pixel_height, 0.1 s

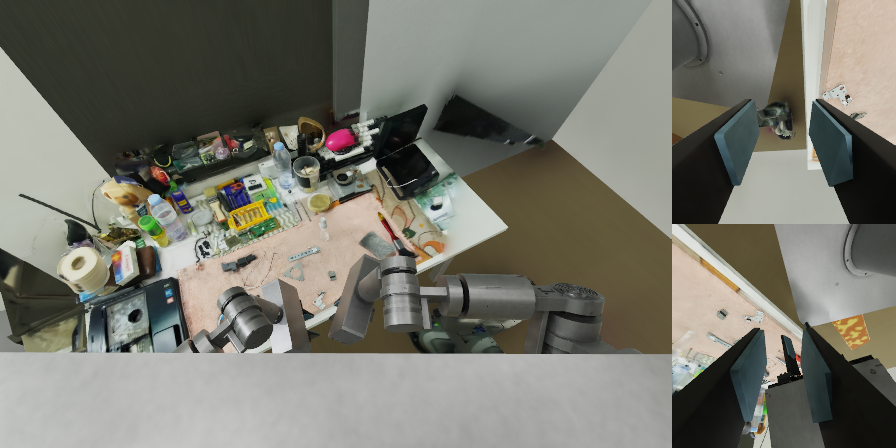R 12 690 233, -29 95 9, -31 -1 -95, 25. L -60 781 228, 39 91 12, -28 0 96, 39. Base. Camera 875, 1 83 56, 100 -1 0

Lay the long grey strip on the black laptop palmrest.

R339312185500500500501 L309327094500500500501 B495500489
